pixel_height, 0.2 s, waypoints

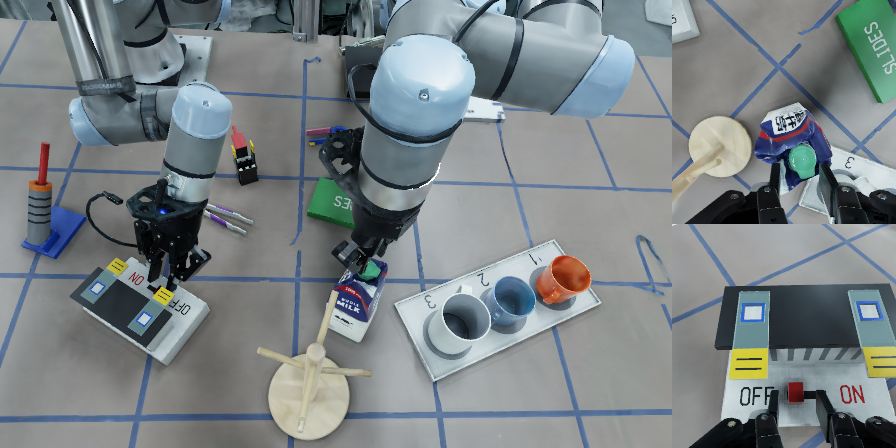R -235 699 290, -29 82 -50, -86 0 50, 35. L 88 535 265, 0 100 -1, 71 0 70, 35. Camera 772, 7 86 51, 100 -8 0

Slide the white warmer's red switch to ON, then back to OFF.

R162284066500499500499 L369257238500500500501
